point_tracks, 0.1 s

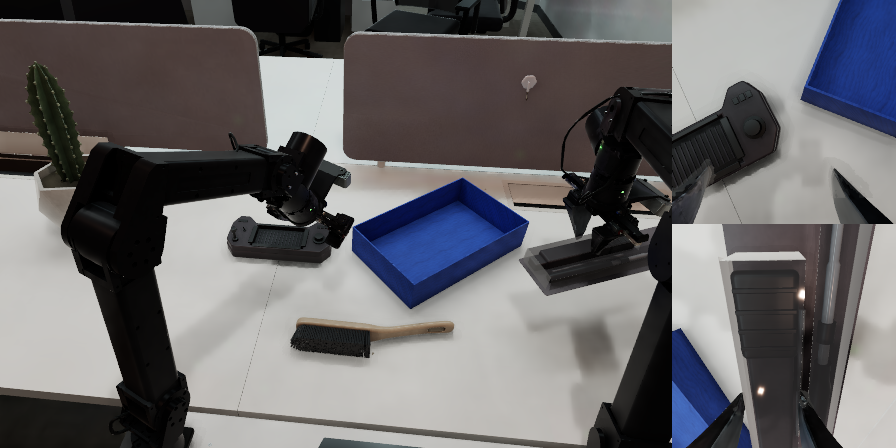R 421 28 795, 7 75 66, 24 62 -74, 39. L -33 8 895, 26 34 90, 83 41 -39, 87. Camera 698, 0 -76 -65
0: (609.5, 182.8, 0.716)
1: (576.9, 229.6, 0.816)
2: (599.2, 252.5, 0.773)
10: (297.4, 203.8, 0.787)
11: (342.1, 240.0, 0.874)
12: (296.2, 216.8, 0.916)

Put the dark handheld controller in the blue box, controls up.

0: (609.4, 182.9, 0.716)
1: (583.9, 237.1, 0.802)
2: (591.5, 244.9, 0.787)
10: (284.0, 194.5, 0.797)
11: (333.2, 237.4, 0.868)
12: (296.6, 208.4, 0.927)
